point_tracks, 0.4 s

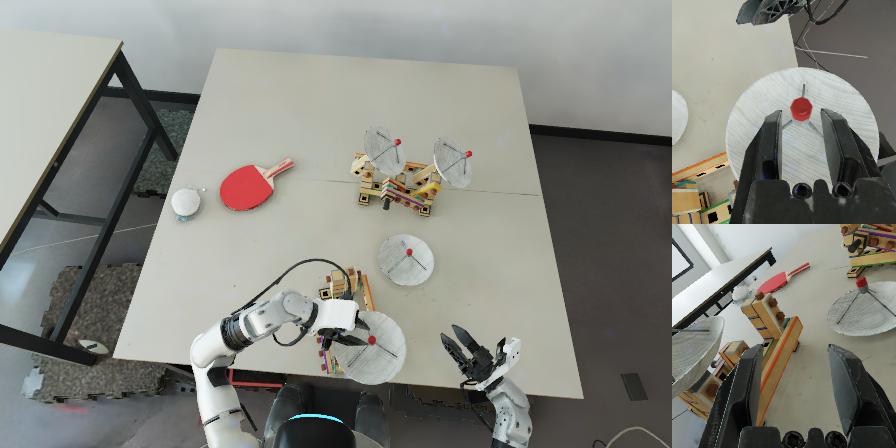R 251 240 848, -59 -70 41, 72 -22 66, 42. L 55 222 772, 84 40 36, -20 85 -49, 26. Camera 1050, 1 -47 -88
0: (491.7, 380.6, 0.799)
1: (442.9, 339.2, 0.827)
2: (457.7, 327.7, 0.869)
10: (311.7, 316.1, 0.729)
11: (361.9, 346.8, 0.761)
12: (365.6, 324.0, 0.783)

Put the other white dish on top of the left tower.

0: (487.7, 354.4, 0.804)
1: (441.0, 312.5, 0.859)
2: (459.9, 305.5, 0.890)
10: (306.6, 312.3, 0.716)
11: (358.2, 343.9, 0.746)
12: (362.1, 320.9, 0.769)
